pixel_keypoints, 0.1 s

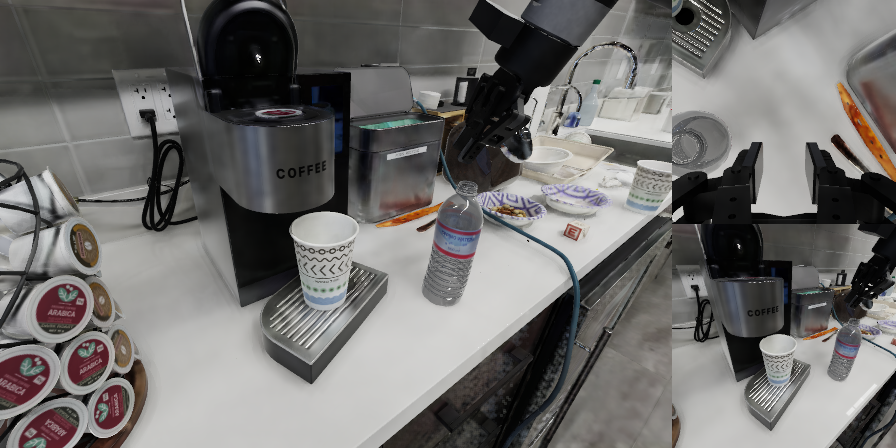R 193 -116 474, -33 67 67, 6 -69 72, 28. Camera 357, 1 -88 -48

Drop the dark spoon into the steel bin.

R647317753622426714610407695
